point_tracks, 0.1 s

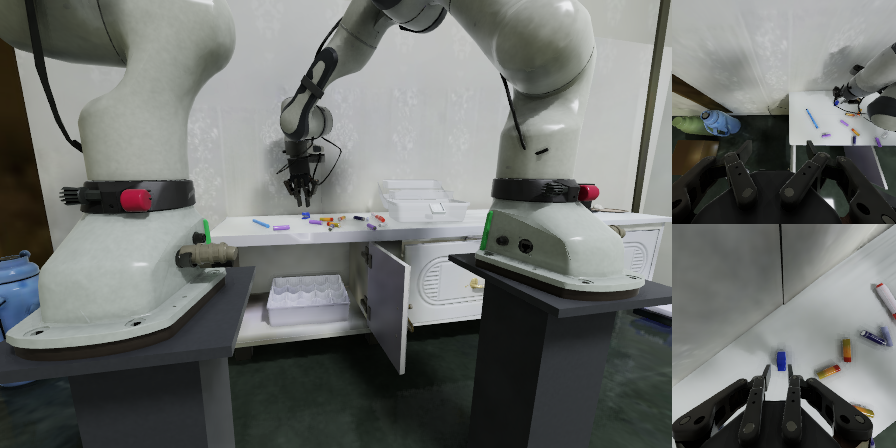R -120 -76 999, 8 94 34, 92 7 -39, 30. L -380 -348 638, -10 77 63, 98 -4 20, 88. Camera 498, 0 -98 -19
0: (299.8, 171.0, 0.958)
1: (297.9, 203.2, 1.009)
2: (309.7, 203.7, 0.989)
10: (159.9, 12.8, 0.563)
11: (200.2, 78.5, 0.649)
12: (150.3, 75.2, 0.627)

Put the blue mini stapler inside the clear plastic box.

0: (300.8, 173.4, 0.959)
1: (297.9, 205.4, 1.010)
2: (311.1, 206.1, 0.989)
